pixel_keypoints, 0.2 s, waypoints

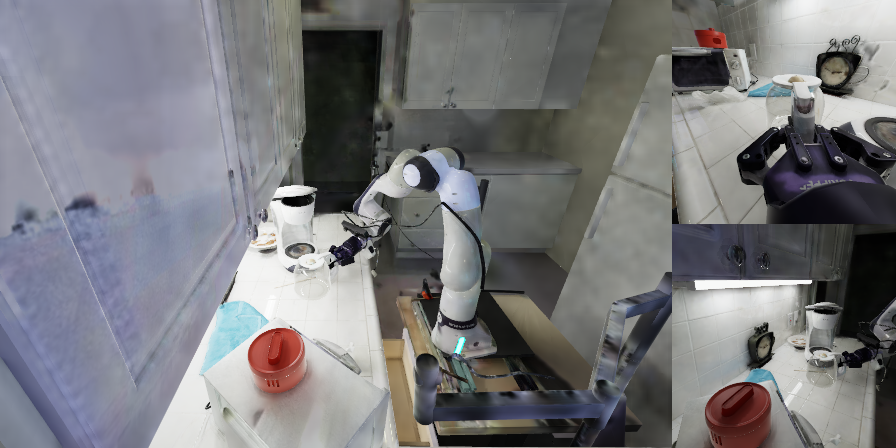R -30 163 1266, -73 49 -48, -67 -33 67, 29. Camera 999, 0 -89 -45

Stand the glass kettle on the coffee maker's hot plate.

R513534497495559504492555489
